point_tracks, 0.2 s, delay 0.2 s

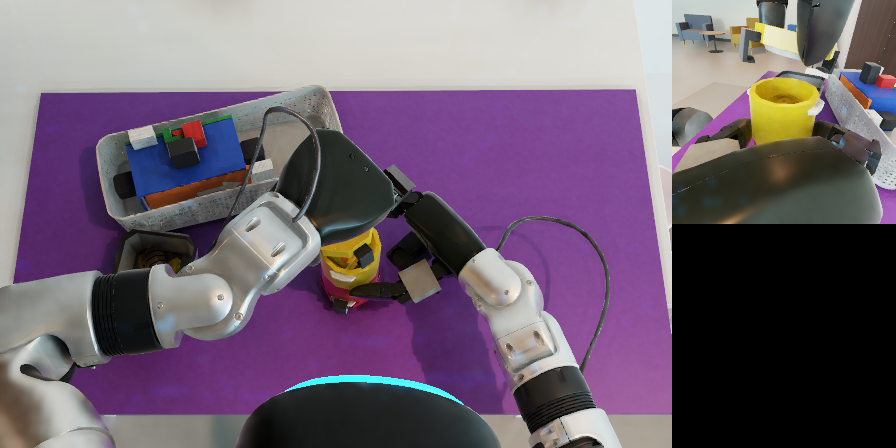R 14 33 830, -96 27 5, -24 -92 32, 54, tips -32 51 137, -33 114 128, -56 41 57. L 9 7 755, 1 31 95, 79 -58 18, 55, tips 7 51 133, 7 116 137, 44 42 57. Camera 855, -1 -37 -93
0: (471.3, 224.0, 0.824)
1: (360.4, 294.6, 0.819)
2: (341.0, 222.8, 0.842)
3: (-0.032, 0.051, 0.137)
4: (-0.033, 0.114, 0.128)
5: (-0.056, 0.041, 0.057)
10: (347.2, 183.3, 0.641)
11: (380.0, 206.8, 0.762)
12: (312.5, 256.9, 0.749)
13: (0.007, 0.051, 0.133)
14: (0.007, 0.116, 0.137)
15: (0.044, 0.042, 0.057)

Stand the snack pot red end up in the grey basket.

0: (469.4, 225.1, 0.826)
1: (353.0, 274.4, 0.827)
2: (345.1, 245.3, 0.837)
10: (347.1, 183.4, 0.641)
11: (360.6, 221.1, 0.759)
12: (332.3, 242.2, 0.753)
